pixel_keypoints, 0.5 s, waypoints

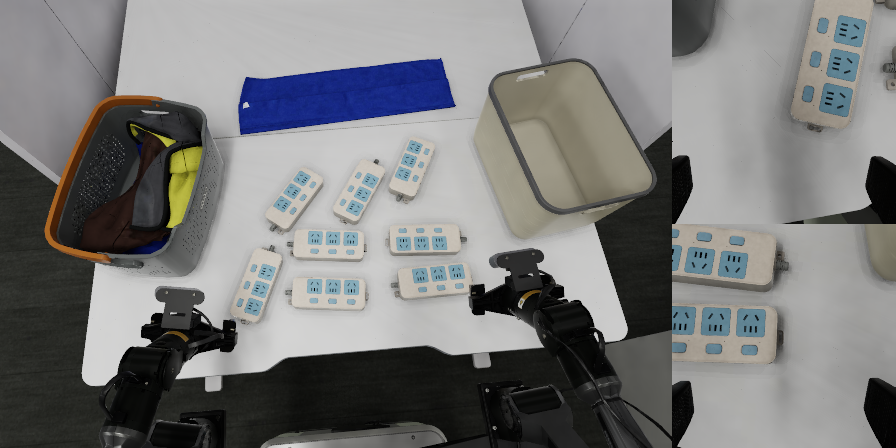R 314 120 852, -5 -10 99, 99 -13 3, 99. L -251 187 840, 4 -6 100, 100 9 -4, 99. Camera 1004, -2 -37 -93

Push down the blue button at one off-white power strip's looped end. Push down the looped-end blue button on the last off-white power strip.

R692619500630599500693587500 L343680493400650492336642494
